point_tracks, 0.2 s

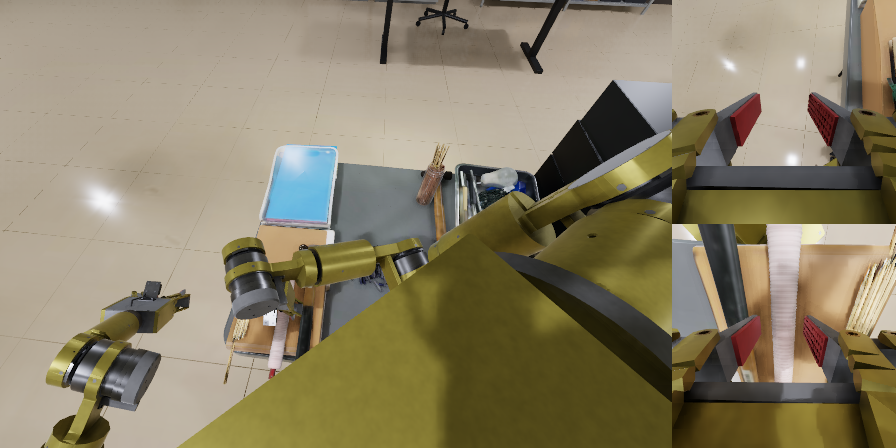R -138 229 740, 1 53 85, -100 -6 5, 48. L -409 172 712, -21 -1 98, 97 11 21, 53. Base. Head -35 54. Camera 823, 0 -58 -81
0: (272.6, 299.1, 0.639)
1: (295.1, 314.7, 0.739)
2: (268.5, 312.8, 0.742)
10: (148.3, 308.6, 0.594)
11: (185.0, 295.2, 0.719)
12: (152.5, 293.6, 0.704)
base: (0.000, 0.000, 0.000)
head: (-0.620, 0.950)

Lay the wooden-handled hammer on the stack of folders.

0: (270.5, 297.1, 0.630)
1: (293.3, 313.0, 0.731)
2: (266.2, 311.0, 0.734)
10: (148.3, 308.6, 0.594)
11: (185.0, 295.2, 0.719)
12: (152.4, 293.6, 0.704)
head: (-0.618, 0.949)
